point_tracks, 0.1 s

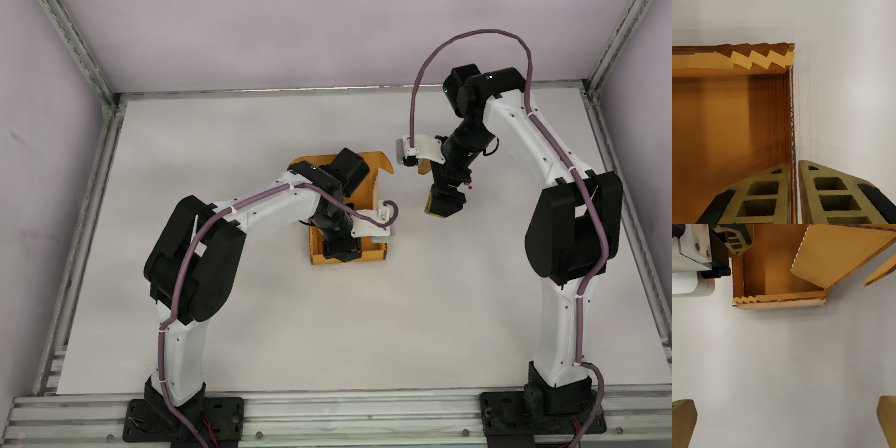R 167 -64 943, -40 56 73, -2 -80 60, 92. L 34 54 999, 35 50 79, 6 83 -55, 1. Camera 943, -3 -48 -87
0: (465.1, 145.0, 0.856)
1: (431.2, 213.1, 0.909)
2: (423.5, 166.7, 0.977)
10: (331.8, 220.1, 0.904)
11: (354.2, 256.3, 0.993)
12: (353.3, 246.9, 1.005)

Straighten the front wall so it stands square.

0: (465.1, 145.0, 0.856)
1: (431.2, 213.2, 0.909)
2: (423.5, 166.6, 0.978)
10: (331.8, 221.0, 0.906)
11: (354.0, 257.3, 0.995)
12: (353.2, 248.5, 1.006)
